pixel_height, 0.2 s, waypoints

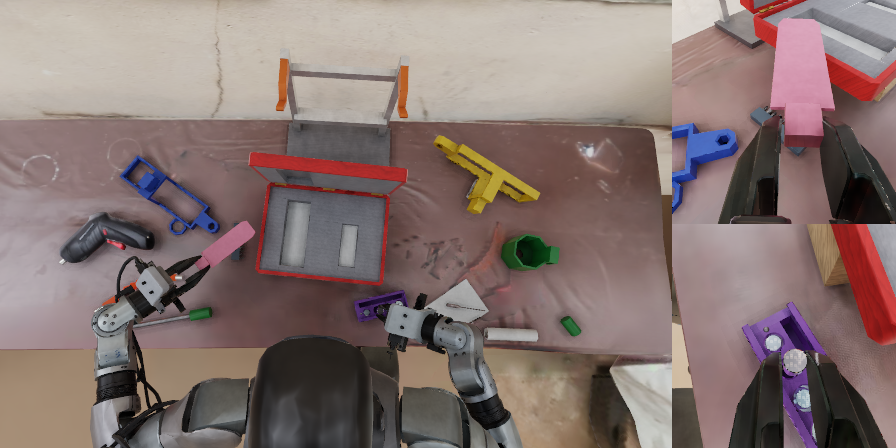R 109 791 -37, -68 69 23, 29 -2 96, 12. L -243 749 52, 72 35 59, 63 1 -78, 20. Camera 860, 2 98 17, 100 -2 0

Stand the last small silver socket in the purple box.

R381312060499500501488 L201265111500500500480
